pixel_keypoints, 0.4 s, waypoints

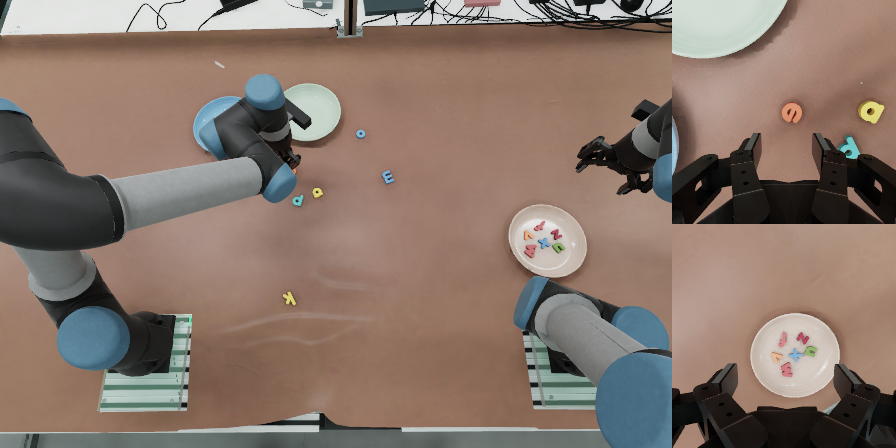R 569 -97 866, 1 33 94, 82 54 -20, 85. L -143 -173 1084, 1 33 94, 73 64 -23, 46. Camera 1046, -2 -33 -94

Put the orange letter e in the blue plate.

R802388496742414496785449498 L451376531464421528447399527
